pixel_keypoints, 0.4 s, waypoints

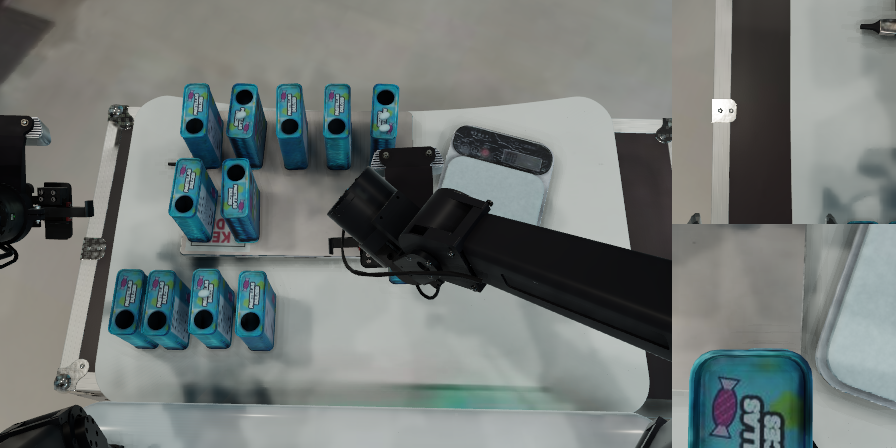R 81 12 783, 4 -9 100, 100 -3 -4, 35. L -337 -20 763, 4 -12 99, 100 1 -4, 44. Camera 872, -4 -36 -93

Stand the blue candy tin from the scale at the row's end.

R461641484454602486490601486 L155490500237474500187474500
